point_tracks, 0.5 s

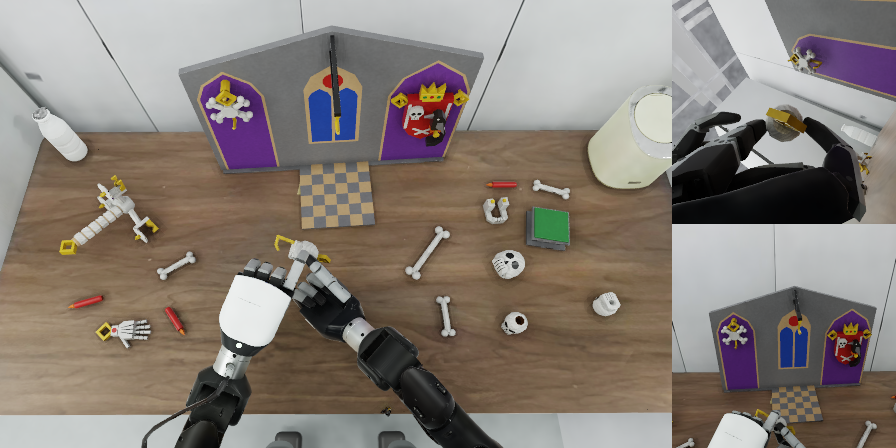R -50 54 784, -56 -77 -30, -23 -20 95, 35, tips -9 128 179, -7 183 173, -12 129 110, -34 125 105, -51 127 109. L -70 75 736, 35 -34 87, 56 -67 -49, 58, tips 57 115 171, 52 195 164, 41 131 105, 62 128 97, 78 128 96. Camera 849, 0 -41 -91
0: (345.5, 304.8, 0.819)
1: (309.8, 259.4, 0.758)
2: (304.4, 251.2, 0.810)
3: (-0.009, 0.128, 0.179)
4: (-0.007, 0.183, 0.173)
5: (-0.012, 0.129, 0.110)
6: (-0.034, 0.125, 0.105)
7: (-0.051, 0.127, 0.109)
10: (256.1, 306.8, 0.632)
11: (305.6, 254.5, 0.717)
12: (280.8, 284.1, 0.756)
13: (0.057, 0.115, 0.171)
14: (0.052, 0.195, 0.164)
15: (0.041, 0.131, 0.105)
16: (0.062, 0.128, 0.097)
17: (0.078, 0.128, 0.096)

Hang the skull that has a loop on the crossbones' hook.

0: (345.0, 304.5, 0.819)
1: (307.5, 256.5, 0.774)
2: (305.5, 253.5, 0.793)
3: (-0.010, 0.127, 0.179)
10: (267.0, 290.9, 0.656)
11: (313.6, 244.0, 0.744)
12: (290.1, 273.1, 0.780)
